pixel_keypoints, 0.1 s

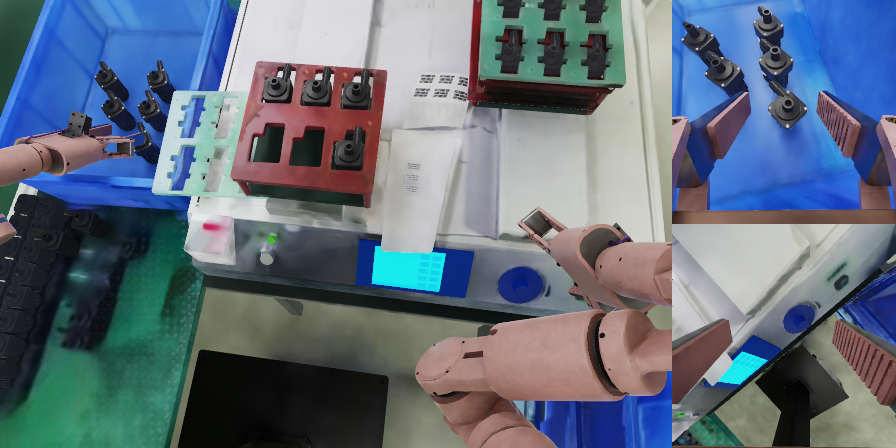R 282 48 619, 12 4 99, 63 77 -11, 81. L -389 -164 866, 25 -35 90, 95 27 -16, 60. Camera 875, -7 -33 -94

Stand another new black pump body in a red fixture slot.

R751561500 L216389425291374435247360435
